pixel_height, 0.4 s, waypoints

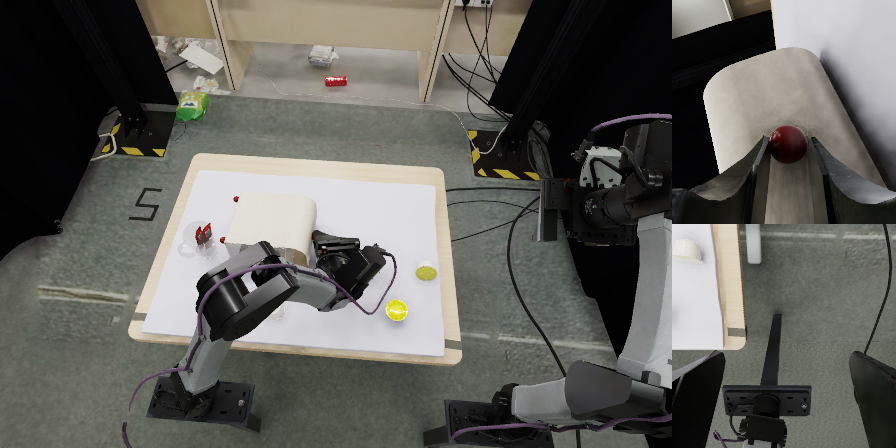R 407 566 337, 3 89 46, 100 0 -7, 87. L -37 813 474, -20 34 92, -7 93 -36, 26. Camera 880, 1 84 54, 100 -1 0

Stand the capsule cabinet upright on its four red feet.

R563236314 L321216168495501457474
